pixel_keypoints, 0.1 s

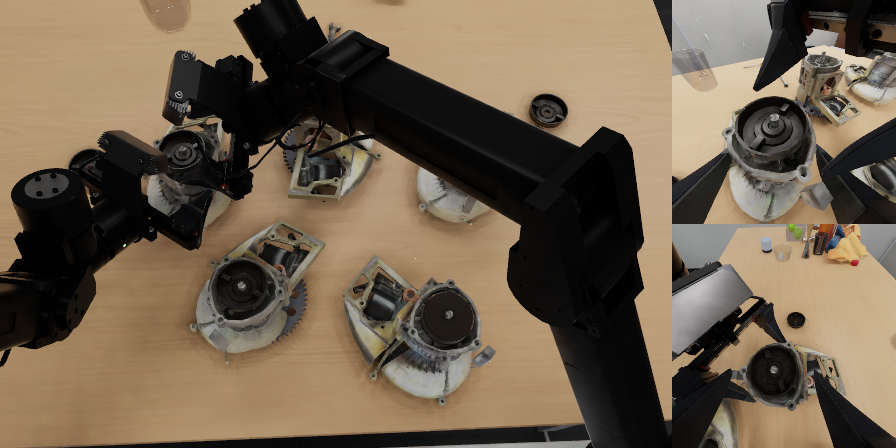R -166 -91 668, -81 26 53, 0 -90 44, 86. L -193 -60 708, 49 -56 67, 85 49 -22, 84. Camera 709, 1 -42 -91

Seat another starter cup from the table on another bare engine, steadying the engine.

R483295471394414466401295471 L260508468372456470302394473
